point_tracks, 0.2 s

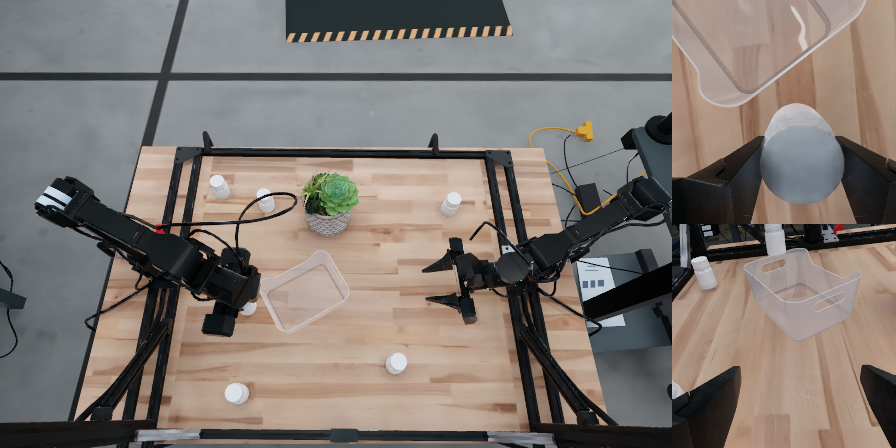R 209 136 932, -93 19 30, -1 -86 52, 63. L -212 171 929, 25 44 86, -12 90 -42, 37. Camera 1046, 1 -42 -91
0: (484.3, 276.3, 0.896)
1: (431.2, 302.1, 0.911)
2: (426.5, 267.7, 0.954)
10: (214.5, 283.3, 0.825)
11: (238.6, 312.5, 0.917)
12: (244.1, 287.9, 0.941)

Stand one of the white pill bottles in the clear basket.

0: (482.5, 280.4, 0.889)
1: (430.1, 308.0, 0.908)
2: (424.7, 273.5, 0.949)
10: (214.6, 281.7, 0.815)
11: (240.0, 308.4, 0.910)
12: (243.8, 288.4, 0.929)
